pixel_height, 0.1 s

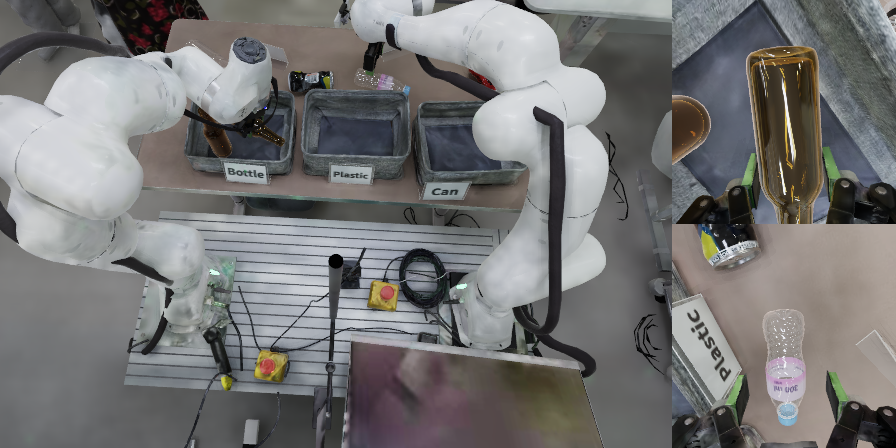R 118 905 802, 0 100 0, 34 0 94, 74. L -224 972 634, -17 98 11, 53 0 85, 54. Camera 1004, 1 94 33, 100 -1 0

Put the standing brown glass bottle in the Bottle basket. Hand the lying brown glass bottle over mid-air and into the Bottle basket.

R374063098500500500499 L253127029500500500515
